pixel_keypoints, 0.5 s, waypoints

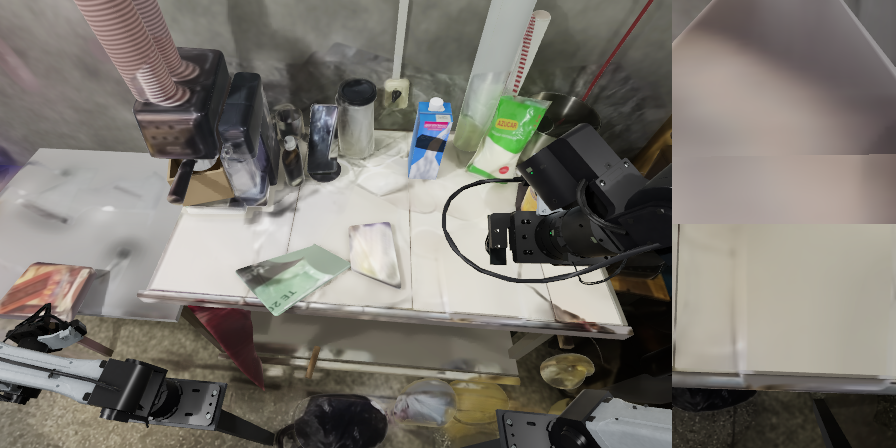R 278 30 510, 6 16 99, 100 1 -6, 98. L -725 222 878, -16 -68 71, 12 71 70, 29. Camera 868, -4 -58 -81

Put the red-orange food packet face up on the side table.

R737515500 L198704534225636511220631533
